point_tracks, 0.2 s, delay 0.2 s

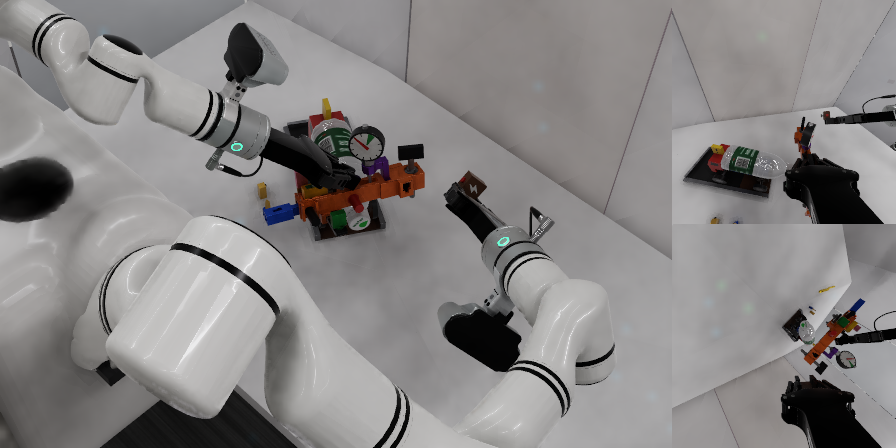R 155 -30 1122, -19 -41 89, -77 -50 -40, 25. L 15 -59 1151, 77 30 57, 33 57 -75, 8. Camera 1012, 0 -66 -75
0: (498.8, 241.5, 1.015)
1: (477.6, 208.4, 1.131)
2: (451.1, 189.2, 1.113)
10: (270.1, 143.2, 1.083)
11: (352.1, 182.9, 1.141)
12: (344.4, 170.9, 1.162)

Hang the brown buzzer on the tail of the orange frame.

0: (462.3, 268.0, 1.033)
1: (417.0, 216.9, 1.130)
2: (415.6, 204.0, 1.117)
10: (270.1, 143.3, 1.083)
11: (351.0, 181.2, 1.144)
12: (345.5, 172.6, 1.159)
